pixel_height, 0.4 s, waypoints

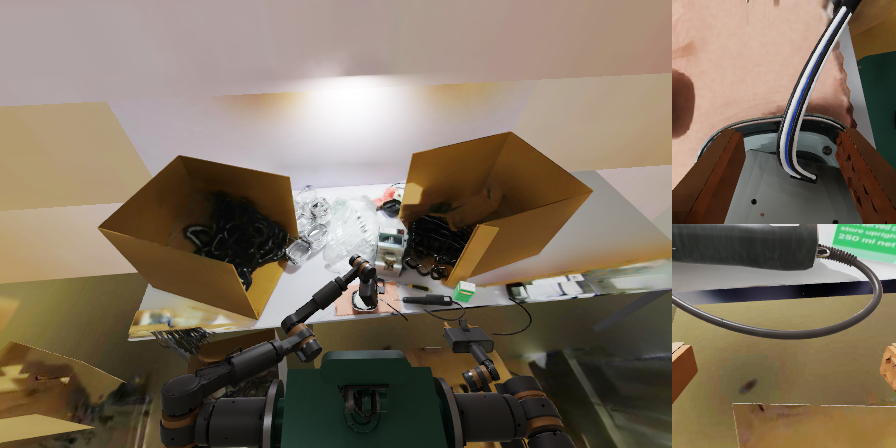R 473 1153 476, -1 61 79, 100 0 1, 72. L 159 1145 591, 34 94 -4, -14 1 -99, 35. Camera 1204, -1 75 66, 100 1 0

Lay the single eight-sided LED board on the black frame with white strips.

R456325051 L375295098500500500499
